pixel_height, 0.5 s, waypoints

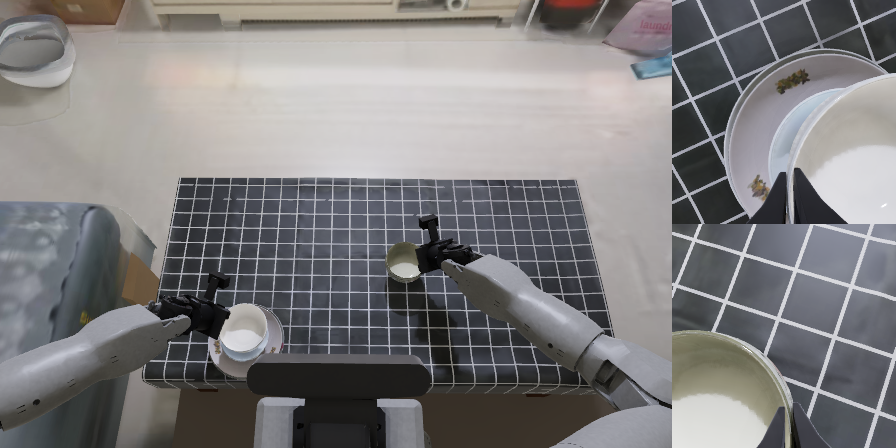R 214 1222 530, -23 85 47, 94 8 33, 4. L -291 1153 335, 25 93 26, 90 -12 -43, 4. Camera 1307, -1 89 45, 100 2 0

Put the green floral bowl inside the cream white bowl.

R425249106502501500496 L222323132500500500496
